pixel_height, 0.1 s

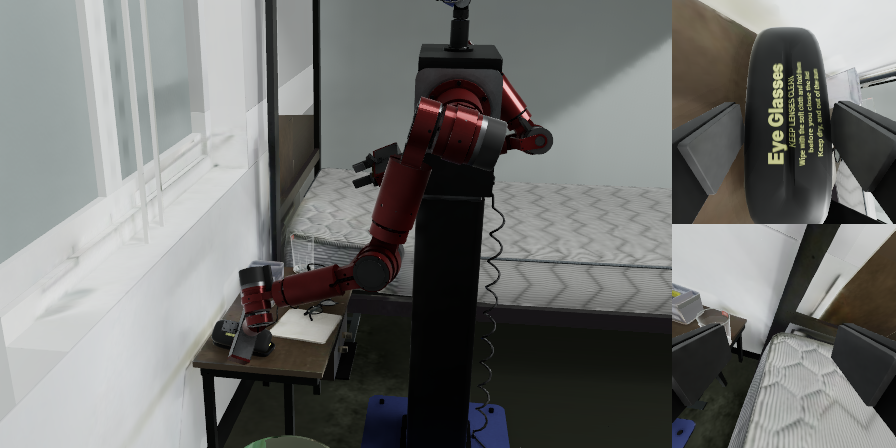R 69 644 2213, -91 40 14, 2 -30 96, 78. L -229 858 1561, -25 56 79, 27 -74 61, 61. Camera 913, 0 34 94, 100 0 0

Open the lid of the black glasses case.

R358176269500500500499 L240335057502498500499
